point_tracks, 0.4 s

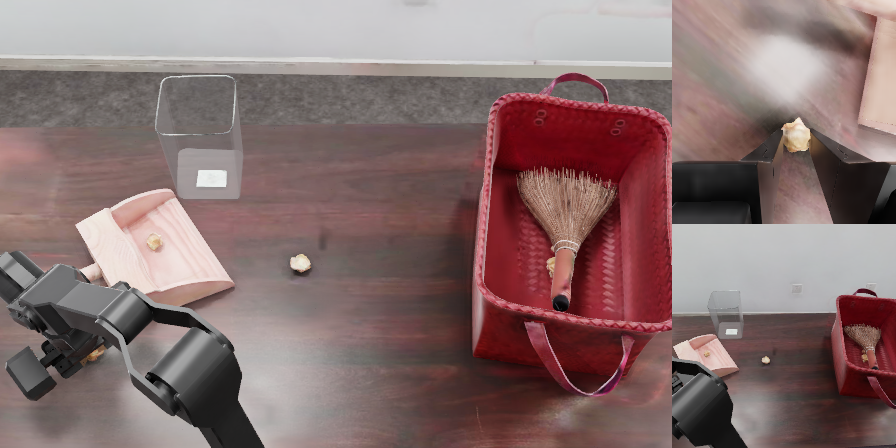R -346 179 1171, -9 36 93, 76 -58 30, 18. Camera 1074, 0 -58 -81
0: (72.2, 331.3, 1.060)
1: (77.8, 360.0, 1.166)
2: (100.9, 343.1, 1.177)

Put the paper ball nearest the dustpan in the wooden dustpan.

0: (70.8, 328.1, 1.053)
1: (82.0, 353.4, 1.162)
2: (94.2, 344.5, 1.168)
